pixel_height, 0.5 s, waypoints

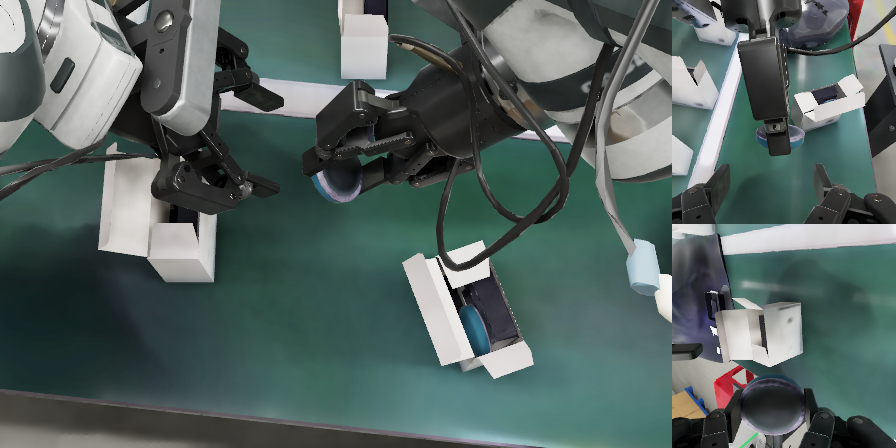R 1 657 239, -69 71 -14, 72 69 -7, 54. L -53 622 248, 66 75 -5, -3 -4 -100, 73. Camera 852, 0 96 28, 100 0 0

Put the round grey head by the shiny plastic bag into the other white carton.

R310164193503500508459 L275149226505504499499
